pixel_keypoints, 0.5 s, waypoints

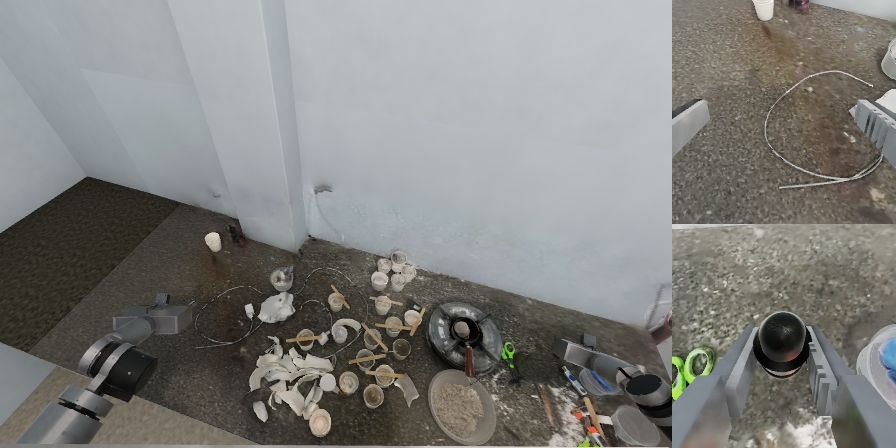R 658 348 822, 26 13 96, 91 29 -29, 22. L -445 227 821, -3 -5 100, 100 0 3, 77. Base. Camera 956, 0 -71 -71

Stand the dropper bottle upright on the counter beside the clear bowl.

R763696472733674472741679479 L319644500361619500326620500 B500500500
